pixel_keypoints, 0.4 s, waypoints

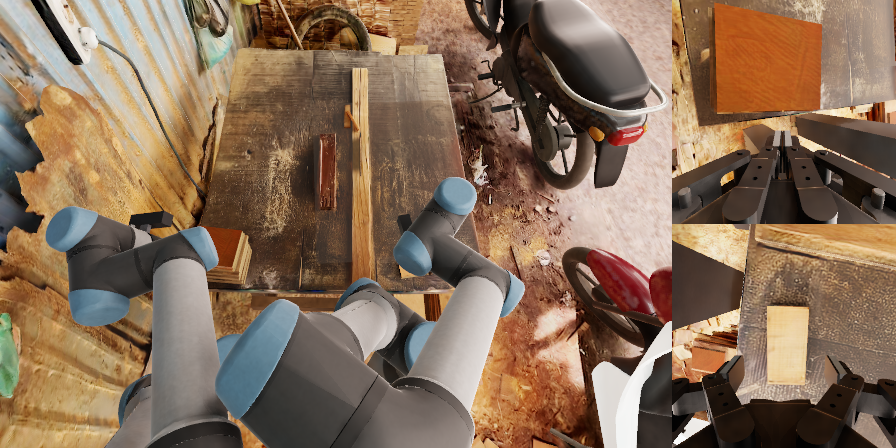R 223 81 930, -1 47 88, -19 -87 46, 72. L -325 102 833, 37 33 87, 93 -8 -37, 1. Camera 947, 1 -48 -88

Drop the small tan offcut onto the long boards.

R588534573583584567574538564 L318546500363566502358566498
